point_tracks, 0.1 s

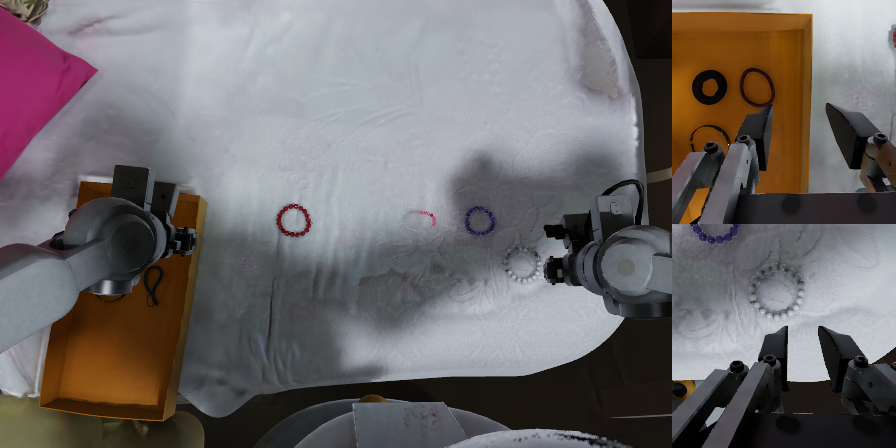R 349 75 1035, 0 10 100, 100 -4 1, 26. L -248 22 1011, 2 1 100, 99 10 -2, 46. Camera 1099, 0 -31 -95
0: (583.8, 269.1, 0.916)
1: (540.6, 271.9, 1.035)
2: (569.2, 270.7, 1.035)
10: (153.5, 239.0, 0.891)
11: (197.5, 240.2, 1.011)
12: (155.9, 235.8, 1.012)

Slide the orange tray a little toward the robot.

0: (585.2, 269.7, 0.914)
1: (541.3, 272.2, 1.033)
2: (570.6, 271.4, 1.034)
10: (158.3, 242.1, 0.892)
11: (202.0, 243.3, 1.011)
12: (160.7, 238.6, 1.013)
